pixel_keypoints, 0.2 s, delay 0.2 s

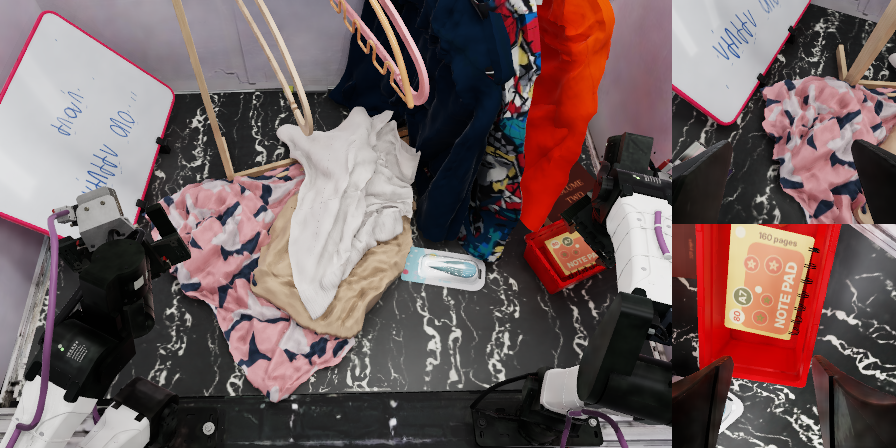R 430 30 936, 38 19 91, 54 75 -38, 61. L -294 17 815, -29 -65 70, 93 -36 5, 91. Camera 957, -1 -51 -86

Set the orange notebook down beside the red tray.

R748490548735493539761546539
